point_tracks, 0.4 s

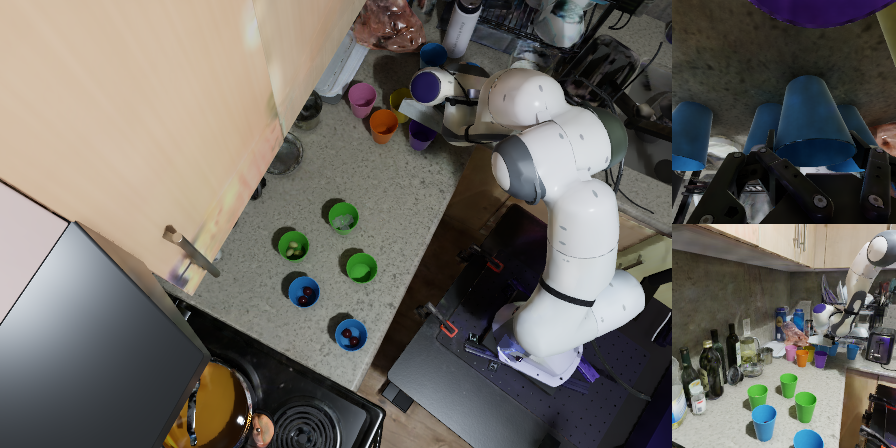R 303 -391 1520, 30 -25 92, -85 -50 15, 78. Camera 1424, 0 -28 -96
0: (438.9, 84.7, 1.410)
1: (459.9, 92.3, 1.513)
2: (429.0, 76.1, 1.527)

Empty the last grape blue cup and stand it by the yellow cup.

0: (434.5, 87.8, 1.416)
1: (448.2, 91.0, 1.523)
2: (429.2, 82.4, 1.531)
